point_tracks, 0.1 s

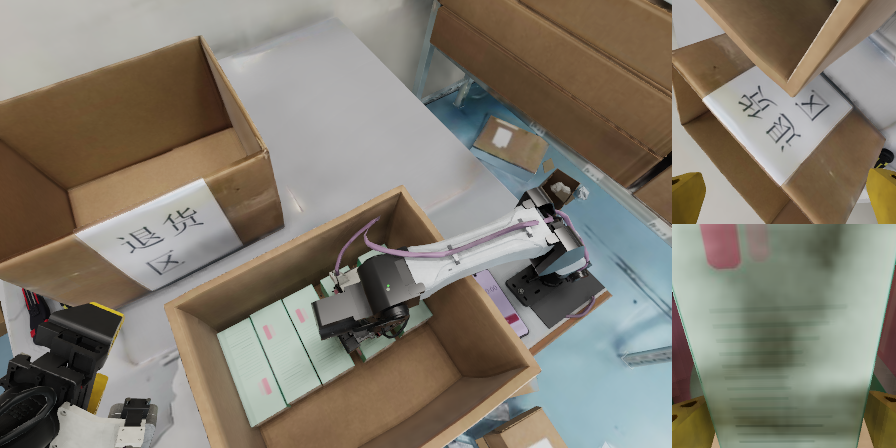R 62 198 677, -2 48 88, 86 -43 25, 74. L -256 142 386, 8 -25 96, -38 89 26, 83. Camera 777, 0 -47 -88
0: (375.0, 310.0, 0.572)
1: (347.2, 338.8, 0.666)
2: (387.9, 314.2, 0.689)
10: (-8.6, 447.5, 0.270)
11: (94.2, 388.5, 0.400)
12: (113.5, 315.1, 0.373)

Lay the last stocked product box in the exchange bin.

0: (379.7, 306.6, 0.559)
1: (347.4, 337.4, 0.650)
2: (391.8, 311.4, 0.678)
10: (-8.9, 447.8, 0.270)
11: (94.2, 388.5, 0.400)
12: (113.4, 315.3, 0.372)
